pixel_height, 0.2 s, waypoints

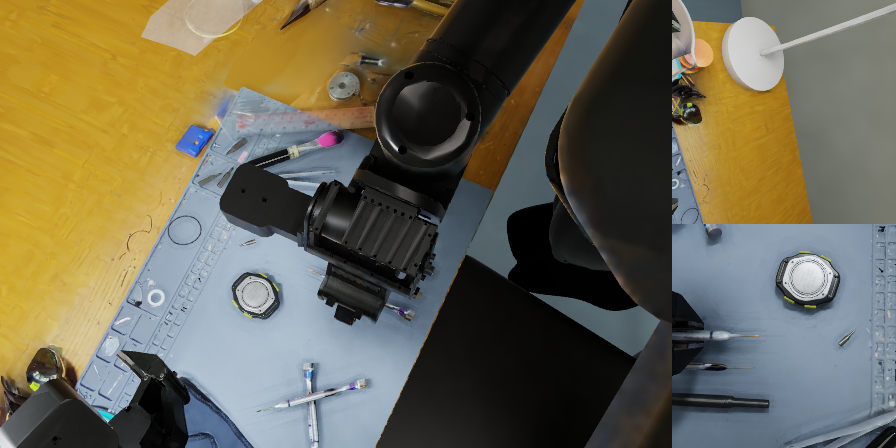R 27 937 224, 0 100 0, 43 0 90, 7. L -198 735 87, -60 60 53, 67 2 74, 107. Camera 962, 0 95 30, 100 0 0

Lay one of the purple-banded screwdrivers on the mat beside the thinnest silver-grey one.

R363294018500500500493
